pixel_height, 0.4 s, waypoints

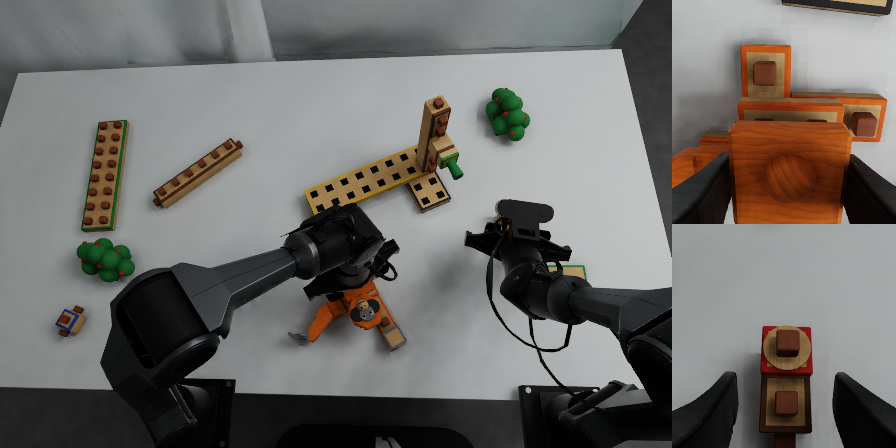R 248 809 306, 14 71 69, 98 0 -20, 53. L -30 803 216, 0 100 0, 88 0 47, 58. Camera 869, -7 93 37, 100 8 0

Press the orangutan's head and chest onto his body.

R511229060500500500501 L353282061499500501458
